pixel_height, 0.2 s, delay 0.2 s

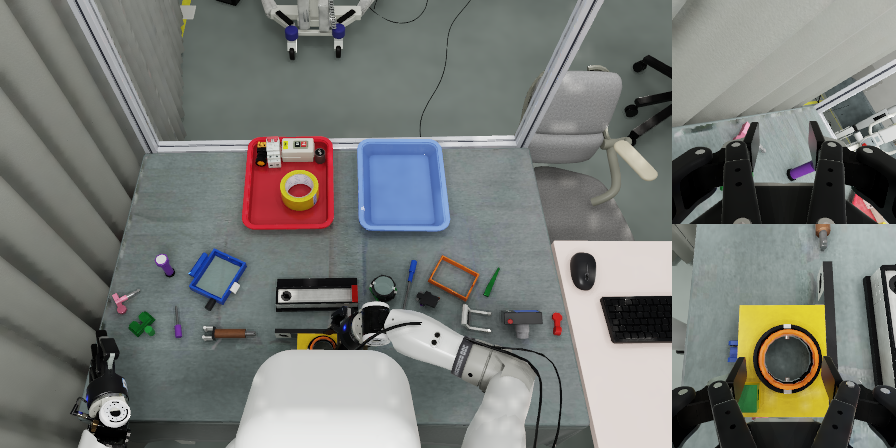R -17 1192 346, -50 87 0, 1 1 100, 70. L -521 1126 341, -42 25 87, 46 -77 44, 43. Camera 1292, 0 87 49, 100 0 0

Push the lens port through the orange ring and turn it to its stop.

R350317107507513495509 L099342165500500500499
